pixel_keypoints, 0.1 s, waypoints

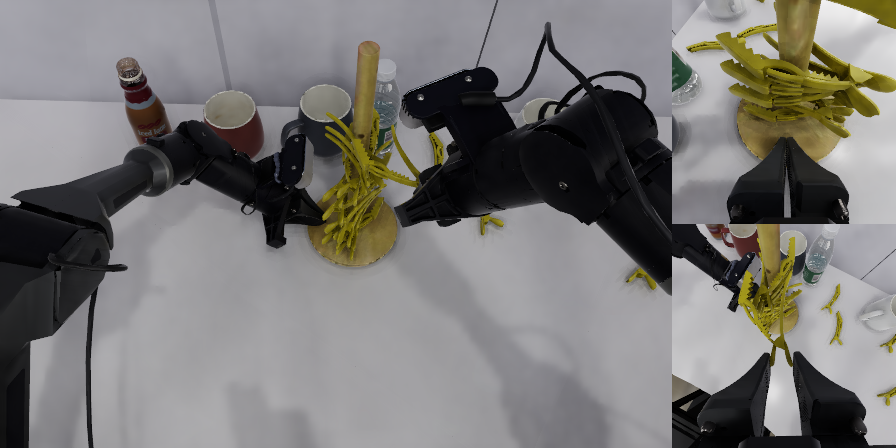R 101 -32 544, -24 8 97, 89 -38 25, 23. L -28 -9 800, 70 37 61, -1 86 -51, 0. Camera 695, 2 -53 -85

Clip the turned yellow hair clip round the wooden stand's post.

R651415507581452510597441499 L417447507478507509478489509
